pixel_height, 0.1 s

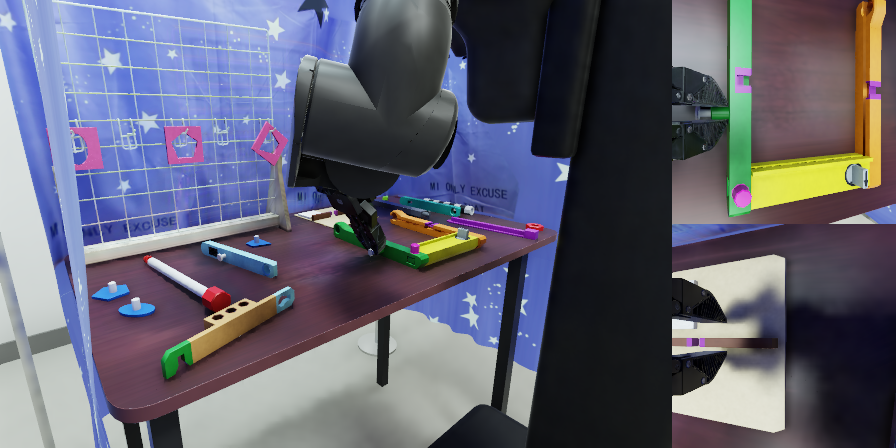R 15 248 1085, -20 97 -16, 65 1 -76, 29. L 79 255 738, 40 87 30, 60 0 -80, 15. Camera 281, 0 27 96, 100 1 0

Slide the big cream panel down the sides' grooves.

R341210018500500500501 L375246026500500500485
